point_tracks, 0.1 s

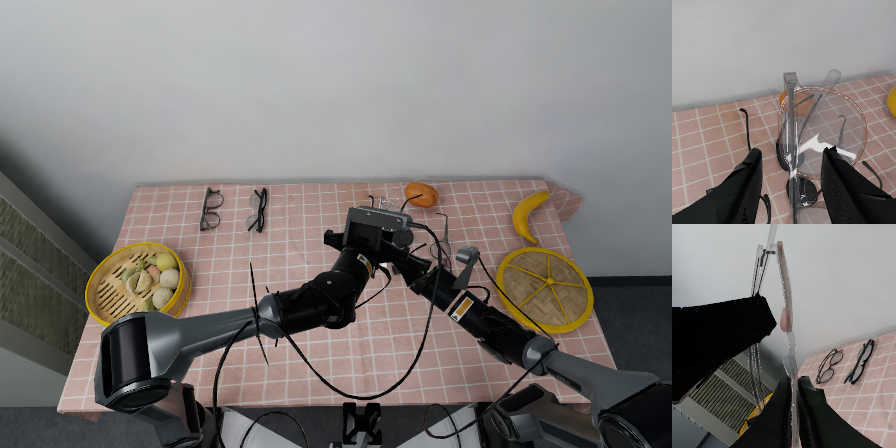R 114 58 755, -74 -59 33, 45 -6 89, 4. L 74 4 741, 34 -45 83, 94 21 -27, 33. Camera 923, -1 -56 -83
0: (451.2, 297.3, 0.715)
1: (395.3, 256.0, 0.744)
2: (399.3, 254.4, 0.765)
10: (356.7, 260.7, 0.642)
11: (390.8, 229.3, 0.734)
12: (362.4, 223.1, 0.749)

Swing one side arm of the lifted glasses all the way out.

0: (451.1, 297.4, 0.715)
1: (395.0, 256.7, 0.744)
2: (398.3, 255.1, 0.762)
10: (374.2, 261.8, 0.637)
11: (402.0, 229.7, 0.731)
12: (382.4, 223.8, 0.740)
